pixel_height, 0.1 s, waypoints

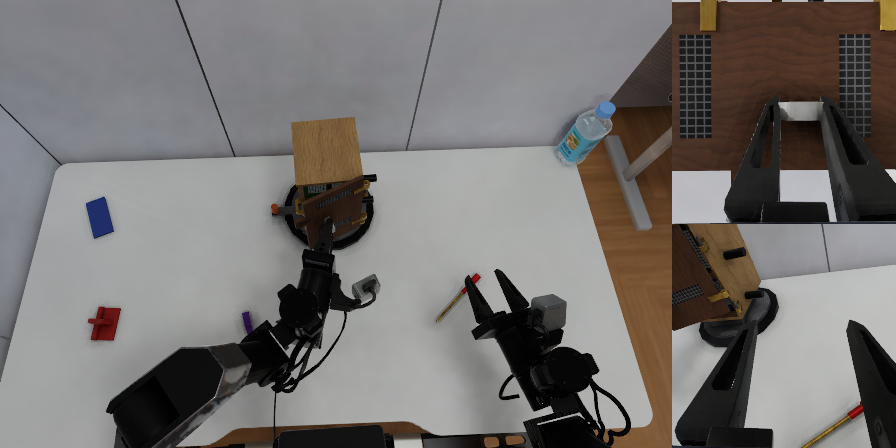R 236 700 226, -32 7 95, 92 28 29, 56. L -16 710 321, 21 1 98, 1 100 -2, 26. Camera 879, -1 91 42, 100 1 0

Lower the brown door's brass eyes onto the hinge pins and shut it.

R486281179499501499501 L330228162500500501474
